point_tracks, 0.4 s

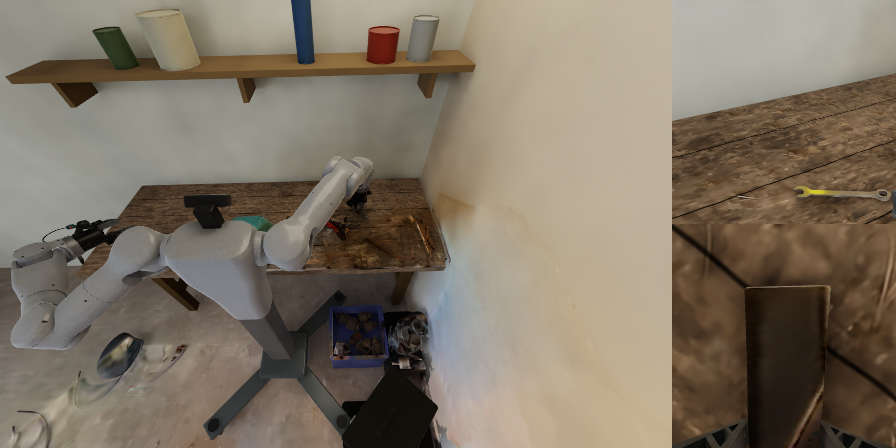R 114 -70 1262, 1 66 75, 78 -48 40, 24. L -833 2 976, 47 -48 74, 88 33 -34, 83. Camera 942, -2 -65 -76
0: (359.5, 192.7, 1.172)
1: (354.9, 212.3, 1.253)
2: (361.3, 208.4, 1.271)
10: (89.8, 240.5, 0.887)
11: (134.1, 228.8, 0.958)
12: (118.9, 220.3, 0.993)

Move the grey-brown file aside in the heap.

0: (358.7, 195.3, 1.185)
1: (353.5, 215.0, 1.264)
2: (361.4, 210.1, 1.286)
